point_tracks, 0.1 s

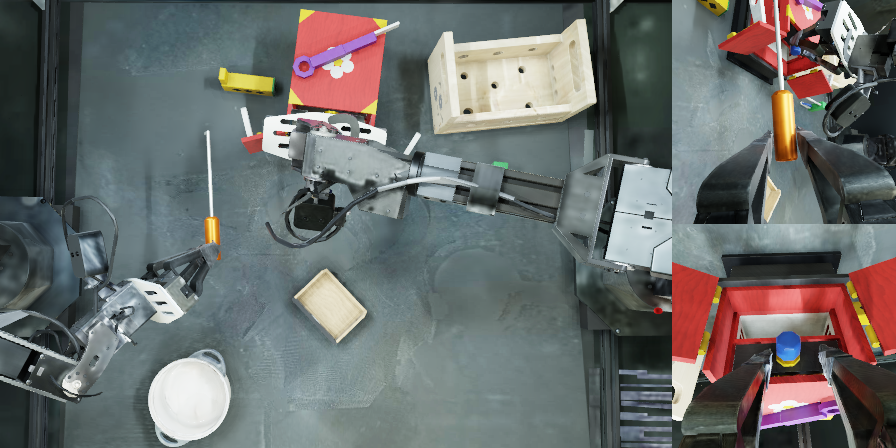R -13 -132 831, 2 -28 96, -99 -12 -2, 33. L -158 33 756, 58 -63 51, 59 -9 -80, 17. Camera 952, 2 -7 -100
0: (323.6, 138.8, 0.716)
1: (346.1, 128.1, 0.831)
2: (307.2, 123.4, 0.830)
10: (133.2, 321.1, 0.695)
11: (213.2, 250.3, 0.741)
12: (200.4, 252.0, 0.770)

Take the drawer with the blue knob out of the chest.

0: (326.5, 138.1, 0.726)
1: (349.6, 127.9, 0.841)
2: (310.7, 123.0, 0.841)
10: (133.4, 321.3, 0.695)
11: (210.4, 250.9, 0.748)
12: (203.4, 251.8, 0.764)
